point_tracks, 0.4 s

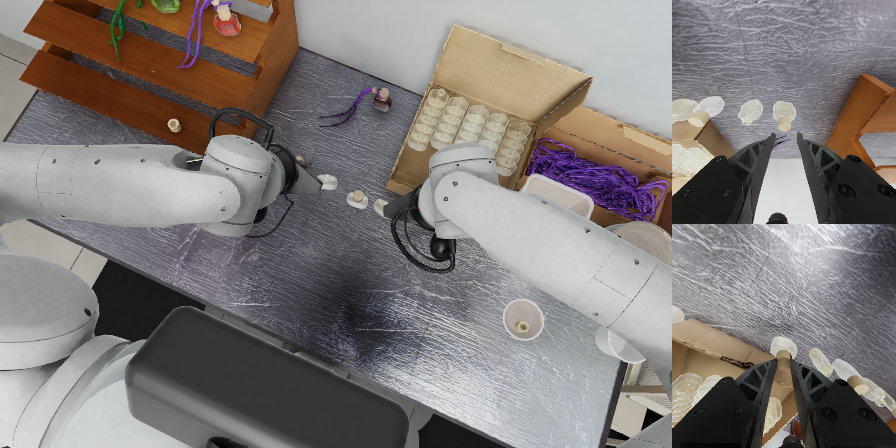R 145 -19 795, -1 6 100, -100 9 -2, 18. L -72 -103 784, 20 -24 95, -91 -40 9, 32. Camera 823, 0 -23 -97
0: (437.0, 206.4, 0.675)
1: (431.9, 212.1, 0.795)
2: (409.8, 214.1, 0.794)
10: (269.4, 172.3, 0.670)
11: (279.8, 156.8, 0.786)
12: (307.5, 168.7, 0.781)

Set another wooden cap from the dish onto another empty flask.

0: (436.8, 206.8, 0.676)
1: (435.8, 212.1, 0.796)
2: (405.3, 214.9, 0.795)
10: (269.4, 172.5, 0.670)
11: (279.7, 156.8, 0.786)
12: (307.7, 168.9, 0.781)
